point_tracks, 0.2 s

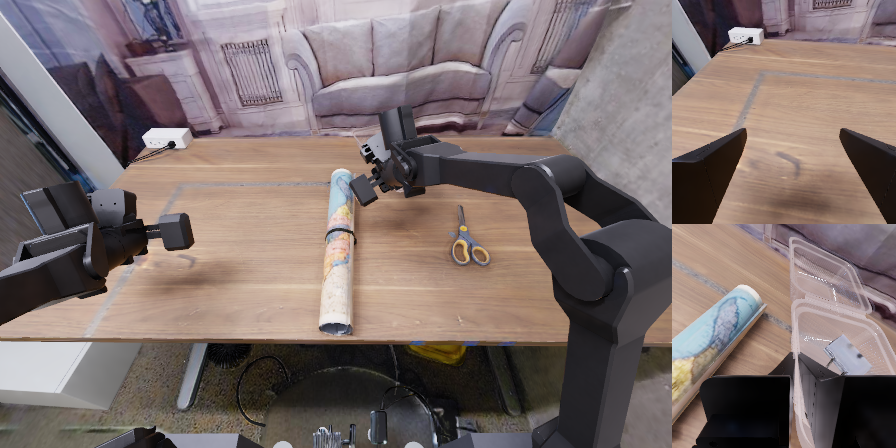R 119 -115 667, -3 -12 99, 86 -51 -4, 0. L -354 4 552, -10 -25 96, 99 -10 7, 86. Camera 541, -1 -69 -73
0: (399.1, 172.1, 0.548)
1: (382.5, 177.4, 0.667)
2: (390.0, 172.9, 0.667)
10: (115.0, 246.4, 0.437)
11: (183.0, 223.3, 0.556)
12: (126.9, 229.0, 0.549)

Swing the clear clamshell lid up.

0: (374.8, 172.1, 0.536)
1: (354.4, 178.4, 0.652)
2: (361.0, 173.0, 0.654)
10: (113.7, 247.8, 0.452)
11: (180.5, 224.3, 0.571)
12: (125.8, 229.7, 0.564)
